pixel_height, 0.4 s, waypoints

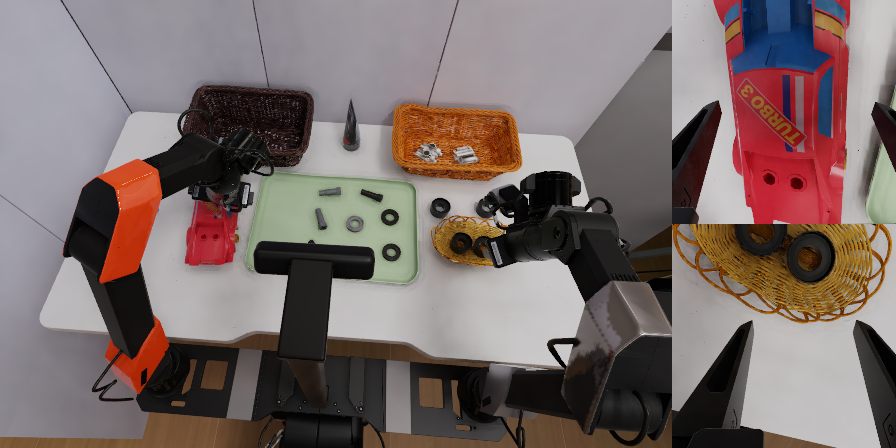R 319 673 327, 0 93 37, 95 -12 30, 59. L -244 713 462, -29 88 36, 95 31 0, 94. Camera 799, 0 87 49, 100 -1 0

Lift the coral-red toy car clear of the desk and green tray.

R497241105467483493498 L222198074496497503500
